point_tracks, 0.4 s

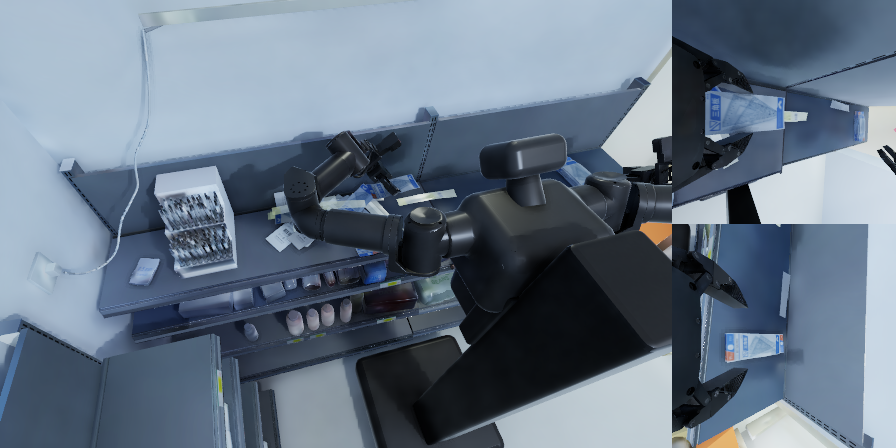R 1004 -185 1265, -21 -19 96, 96 -24 16, 103. L 216 -142 1276, 60 35 71, 28 75 -60, 76. Camera 1027, 0 -60 -80
0: (641.6, 175.6, 1.150)
1: (593.1, 177.7, 1.256)
2: (620.8, 170.3, 1.275)
10: (377.2, 170.9, 1.190)
11: (398.8, 194.8, 1.247)
12: (389.1, 177.3, 1.304)

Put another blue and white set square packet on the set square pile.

0: (641.7, 175.5, 1.150)
1: (593.3, 177.6, 1.256)
2: (620.8, 170.3, 1.275)
10: (430.9, 172.4, 1.165)
11: (452.8, 195.2, 1.214)
12: (445.5, 178.6, 1.263)
